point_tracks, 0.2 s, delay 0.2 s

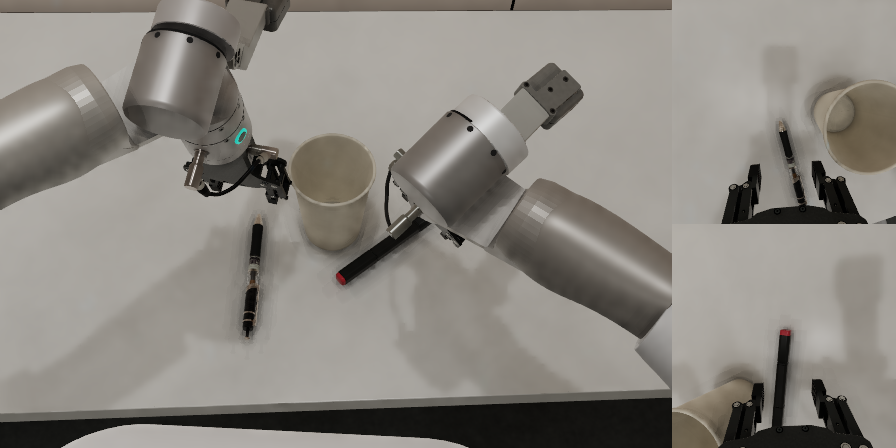R 93 -13 909, 2 12 99, 70 71 -10, 46. L -87 -37 887, 6 28 96, 97 21 -12, 49. Camera 855, 0 -51 -86
0: (442.0, 191.4, 0.790)
1: (407.3, 186.9, 0.913)
2: (454.6, 234.2, 0.906)
10: (223.0, 140.5, 0.772)
11: (279.9, 193.3, 0.883)
12: (211.0, 178.6, 0.892)

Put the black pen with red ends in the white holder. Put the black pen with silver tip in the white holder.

0: (436.3, 188.7, 0.793)
1: (408.8, 187.5, 0.916)
2: (448.2, 233.3, 0.908)
10: (228.0, 149.2, 0.792)
11: (276.5, 204.7, 0.902)
12: (217.8, 192.9, 0.909)
